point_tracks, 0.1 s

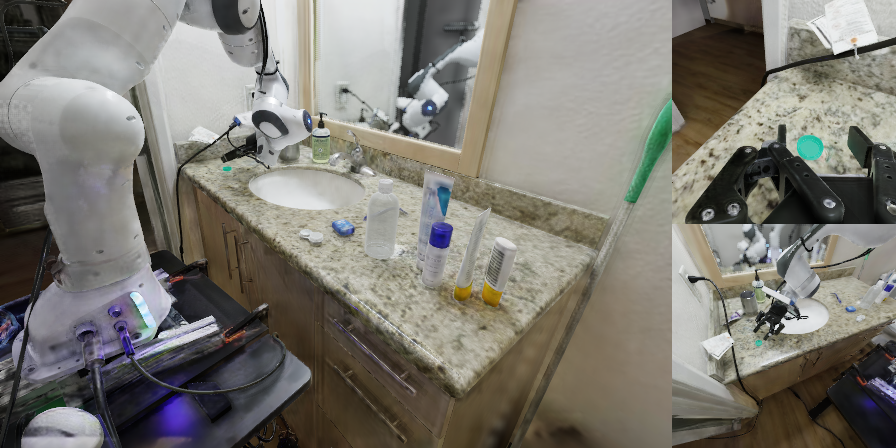R -370 -234 1172, -84 21 50, 39 -41 82, 62. Camera 380, 2 -89 -45
0: (254.7, 146.0, 1.112)
1: (222.1, 160.1, 1.138)
2: (237.4, 154.3, 1.206)

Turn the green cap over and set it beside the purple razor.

0: (254.5, 149.8, 1.118)
1: (221.9, 163.7, 1.143)
2: (237.1, 157.7, 1.211)
